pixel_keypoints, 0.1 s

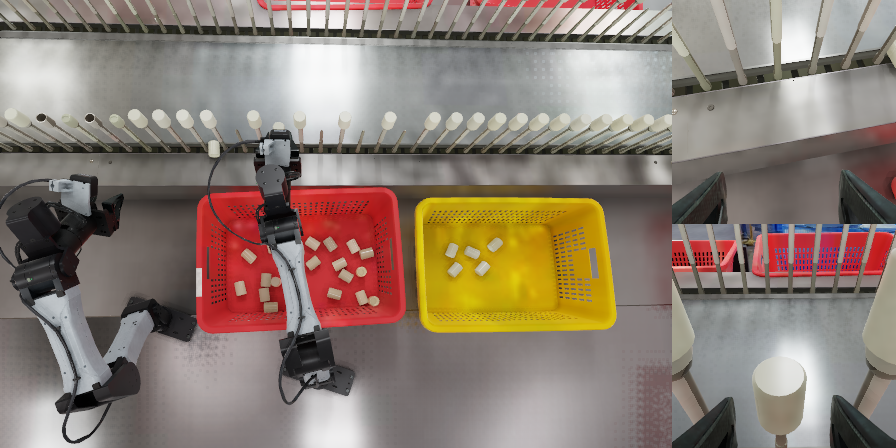R -132 -199 933, -4 -90 44, 100 -2 6, 47. L -507 -59 884, 8 -62 78, 99 16 2, 56. Camera 1081, 6 -17 -98

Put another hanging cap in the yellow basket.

R442428516431364516457364516 L239512500290465500252456500
